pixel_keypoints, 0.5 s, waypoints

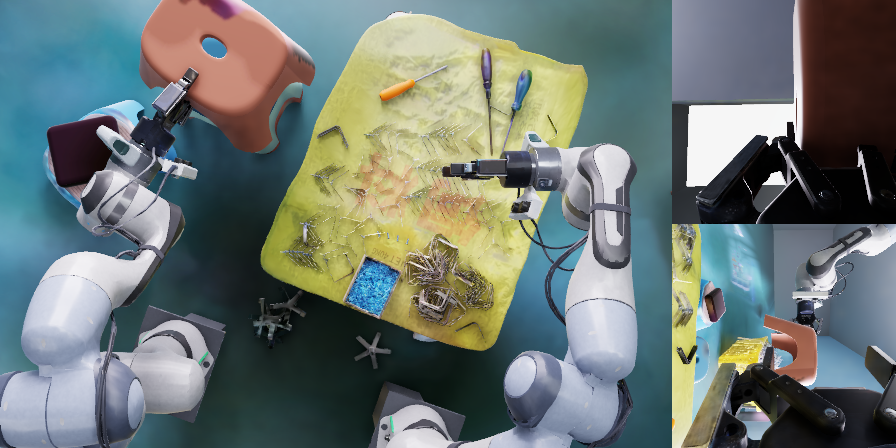R 219 -107 1318, -100 1 -1, 1 1 -100, 88. L -271 -280 1264, 57 -82 1, -1 0 100, 46. Camera 1592, 0 0 -100

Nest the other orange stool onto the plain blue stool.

R668420499604424497613418501 L331362571361289555358284588
